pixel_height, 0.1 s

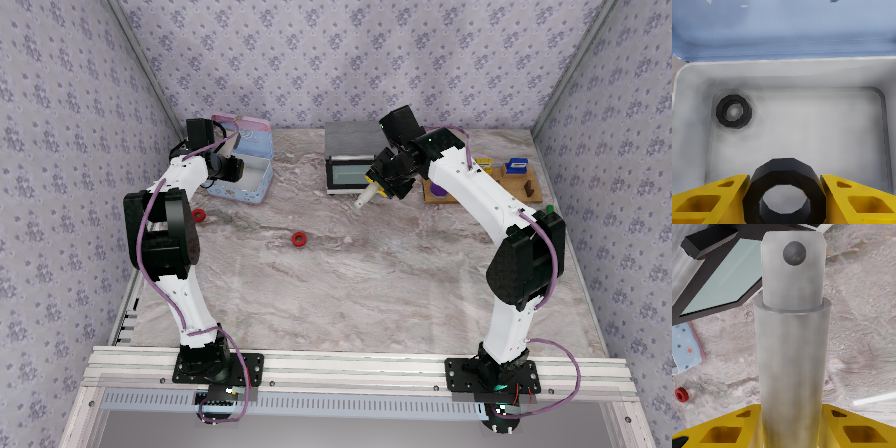R 80 708 550, -34 87 35, 70 49 -53, 24. L -310 800 684, 7 79 61, 97 9 -23, 31. Camera 906, -2 85 53, 100 2 0

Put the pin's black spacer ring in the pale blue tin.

R377184198500500500488 L236174063487501494488
